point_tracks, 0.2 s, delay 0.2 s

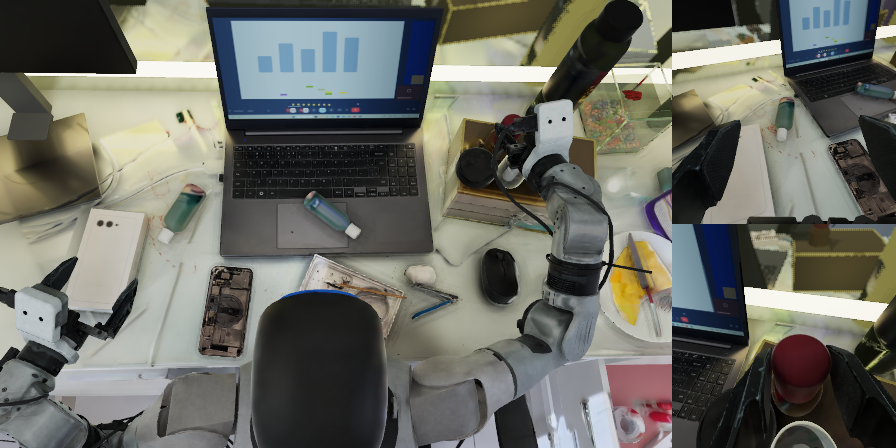R 267 -151 779, -22 -69 69, 97 -19 12, 35. L -303 67 663, 33 -76 56, 94 33 -10, 82. Camera 839, 4 -35 -94
0: (552.1, 173.9, 0.696)
1: (494.6, 127.9, 0.775)
2: (528.6, 121.8, 0.782)
10: (41.7, 359.5, 0.595)
11: (137.4, 289.0, 0.658)
12: (66.9, 262.1, 0.668)

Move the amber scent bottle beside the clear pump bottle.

0: (603.0, 175.8, 0.681)
1: (542.3, 128.4, 0.761)
2: (568.1, 123.2, 0.766)
